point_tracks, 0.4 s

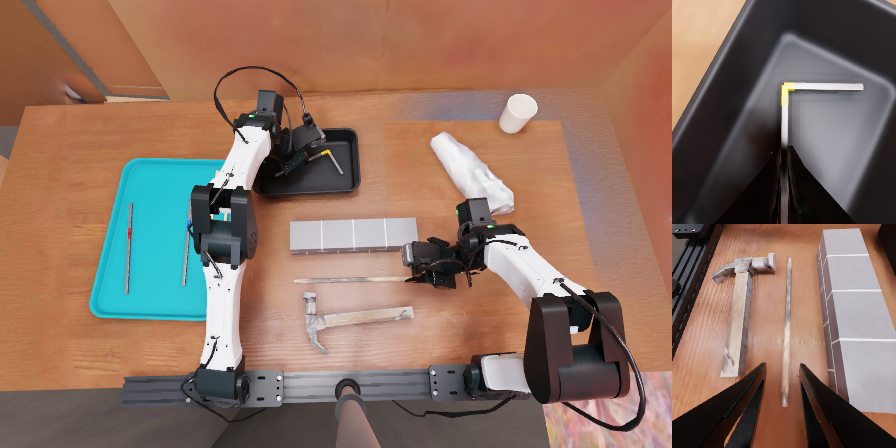R 164 106 857, -66 30 69, -3 -93 38, 34. L -83 -166 1013, 42 12 90, 48 81 -33, 7. Camera 913, -1 -35 -94
0: (458.1, 259.0, 0.774)
1: (411.7, 284.2, 0.846)
2: (409.2, 260.4, 0.867)
10: (278.4, 146.4, 0.905)
11: (306.4, 164.1, 1.009)
12: (301.7, 156.3, 1.017)

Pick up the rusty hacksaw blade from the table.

0: (458.1, 259.0, 0.774)
1: (411.8, 284.4, 0.846)
2: (409.2, 260.2, 0.867)
10: (276.4, 140.5, 0.883)
11: (308.1, 161.3, 0.983)
12: (298.2, 144.8, 1.000)
